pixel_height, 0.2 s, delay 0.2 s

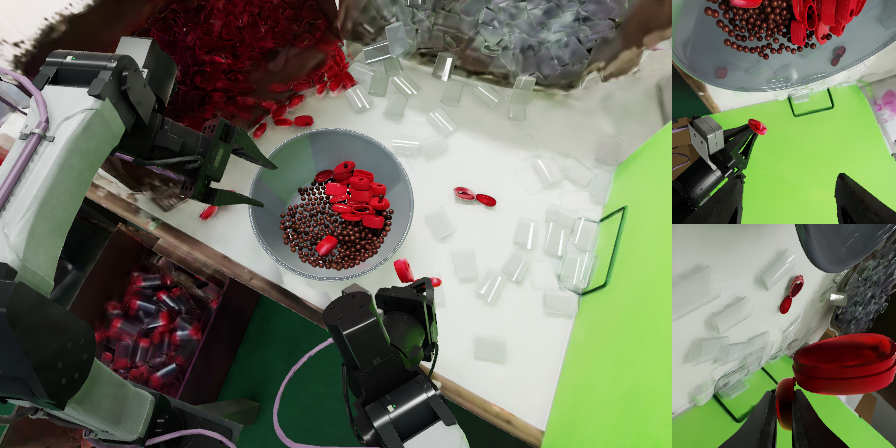R 122 609 126, 46 53 71, -20 -72 66, 7. L -105 521 249, 77 62 -11, 32 -25 91, 47. Camera 752, -1 94 34, 100 1 0

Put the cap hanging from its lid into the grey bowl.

R352208195554483502493 L265169239459467496501
